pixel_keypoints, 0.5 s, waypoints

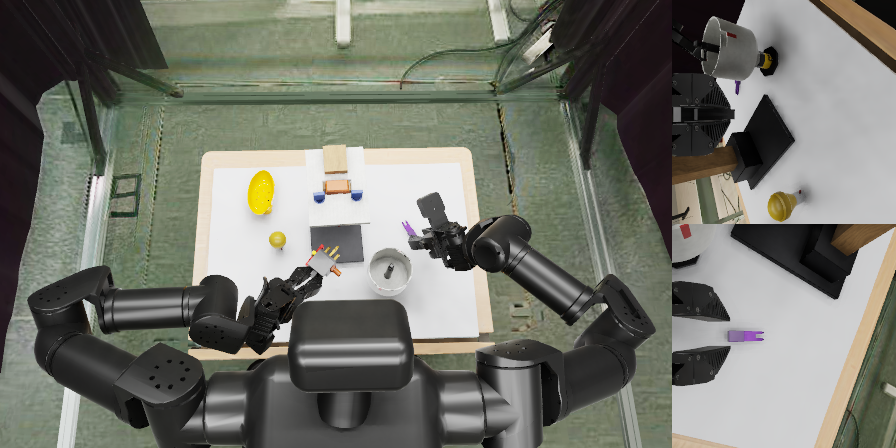R 221 34 1332, -21 -4 98, 89 -43 17, 29. L -52 120 1183, 45 -28 85, -77 -60 21, 12. Camera 1334, 1 -34 -94

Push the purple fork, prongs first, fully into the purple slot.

R596527541571530538589516538 L451607500475573499481581501
